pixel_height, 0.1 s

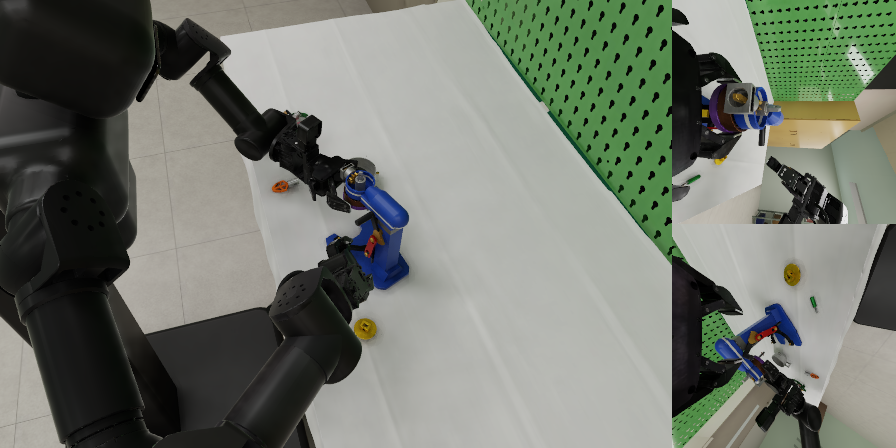R 39 841 566, 25 60 76, -49 -60 63, 66. L 55 886 761, 74 0 -68, -68 -1 -74, 72. Camera 1050, 0 79 61, 100 0 0

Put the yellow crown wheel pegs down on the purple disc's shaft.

R357268195499512513499 L361197164500500500488
